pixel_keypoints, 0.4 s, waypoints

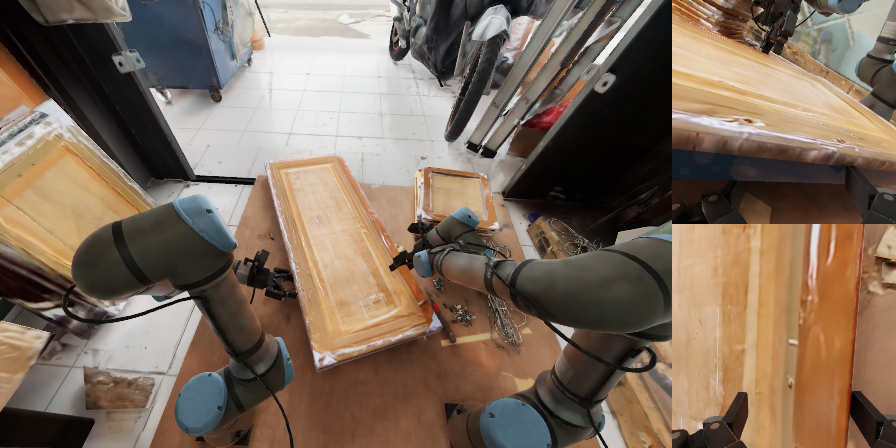R 228 167 1012, -55 60 58, 77 11 62, 88. L -131 226 970, 95 30 13, 2 37 -93, 88. Camera 954, 0 -63 -77

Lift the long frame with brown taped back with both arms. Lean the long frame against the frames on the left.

R585548516551574515570573516 L430582495462610507465584496
